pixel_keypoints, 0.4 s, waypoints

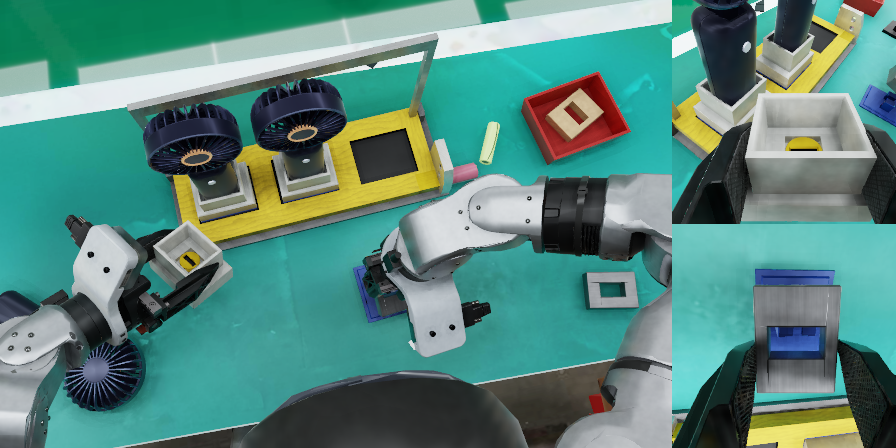R 61 62 688, -16 31 94, -94 26 -24, 42. L -140 27 621, 64 -48 60, 74 60 -31, 49. Camera 731, 0 -25 -97

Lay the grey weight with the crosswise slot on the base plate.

R583549508558590498542598512 L250646500366554511348528490
